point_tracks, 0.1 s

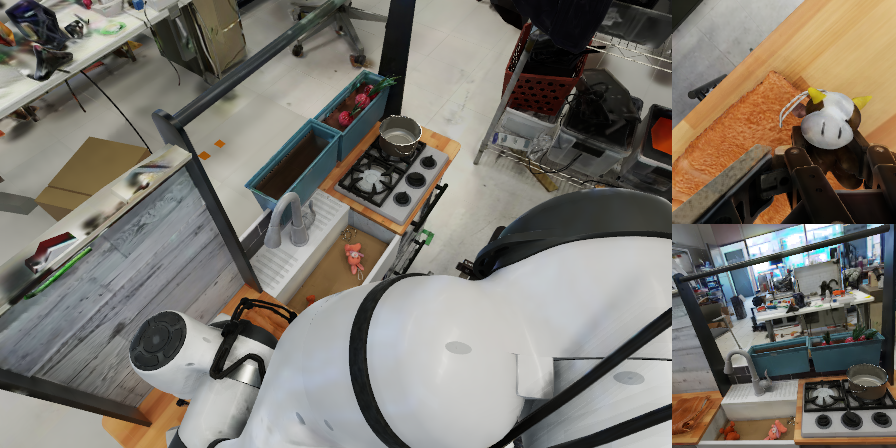R -193 322 710, 3 56 83, -97 23 -12, 34. Camera 841, 0 -54 -84
0: (215.2, 380.8, 0.610)
1: (248.2, 390.2, 0.713)
2: (219.7, 398.3, 0.706)

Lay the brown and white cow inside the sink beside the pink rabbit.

0: (234.3, 361.5, 0.620)
1: (255.5, 376.1, 0.721)
2: (245.1, 378.9, 0.718)
